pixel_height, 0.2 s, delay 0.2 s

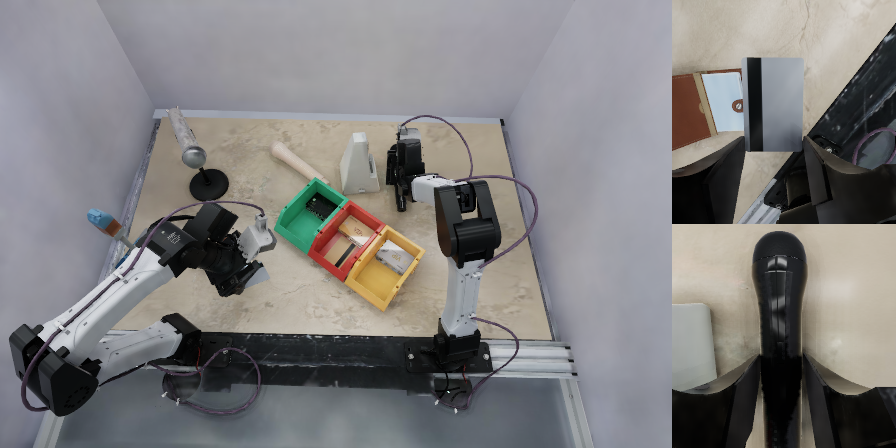R 195 929 680, 1 63 78, 100 -2 0, 41. L -223 823 308, 35 92 16, 53 -5 -85, 53. Camera 950, 1 88 48, 100 -1 0

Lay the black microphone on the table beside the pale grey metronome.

R396176017500496502479 L256268141510482499482
